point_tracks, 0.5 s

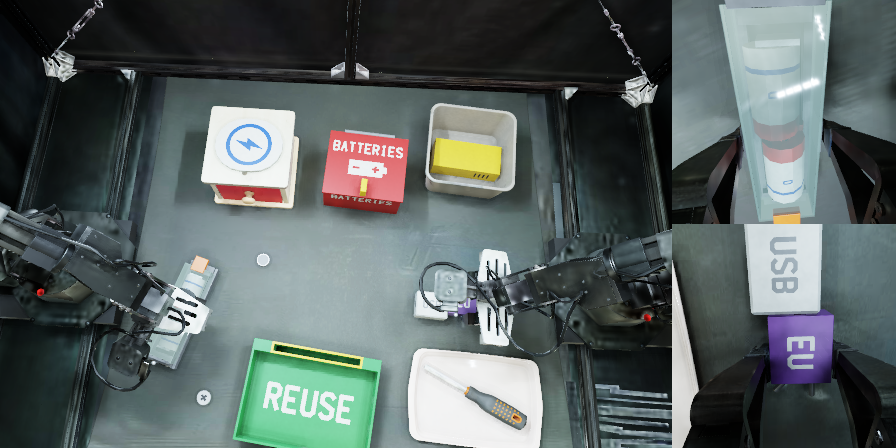R 229 141 908, -27 27 92, 10 -95 31, 42. L -268 151 886, -3 30 95, -94 -34 8, 56. Camera 923, 1 -30 -95
0: (503.4, 293.8, 0.797)
1: (464.6, 321.3, 0.898)
2: (465.3, 286.6, 0.917)
10: (160.9, 300.3, 0.771)
11: (161.3, 303.3, 0.889)
12: (201.7, 318.7, 0.883)

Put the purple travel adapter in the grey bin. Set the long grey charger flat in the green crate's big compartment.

0: (492.7, 270.9, 0.741)
1: (449.7, 307.2, 0.834)
2: (450.2, 278.7, 0.855)
10: (170.6, 307.2, 0.712)
11: (176.0, 307.7, 0.831)
12: (208.5, 328.5, 0.822)
